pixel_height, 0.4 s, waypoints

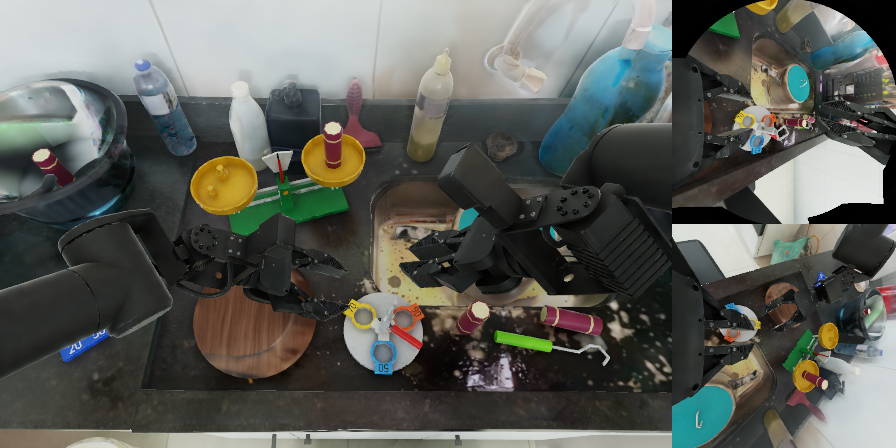R 111 508 239, -49 82 29, 52 1 85, 26. L 8 622 236, 81 59 1, 2 -1 -100, 57. Camera 691, 0 87 50, 100 0 0

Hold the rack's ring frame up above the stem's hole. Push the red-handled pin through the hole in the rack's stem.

R425337078486504478499 L352305044499514498501
